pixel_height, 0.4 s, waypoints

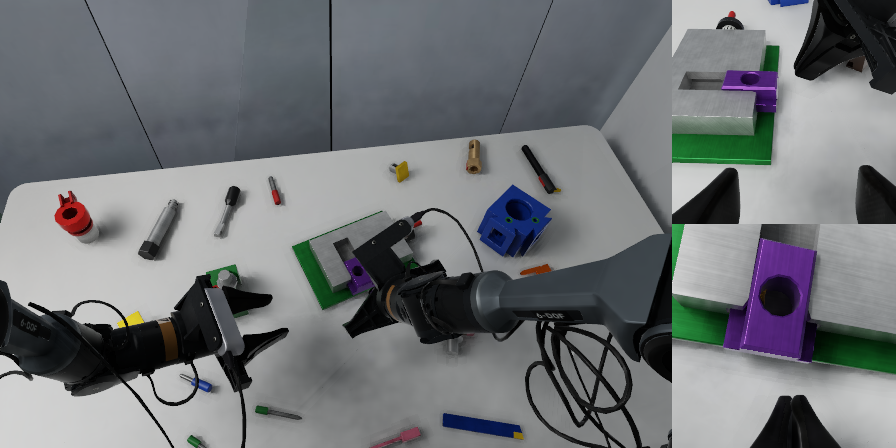R 71 665 311, -15 87 46, 82 -15 55, 0. L -90 606 250, 82 42 40, 45 -2 -89, 52. Camera 710, 0 83 55, 100 0 0

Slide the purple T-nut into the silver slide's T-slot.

R374297033500491502500 L270317103500500500499
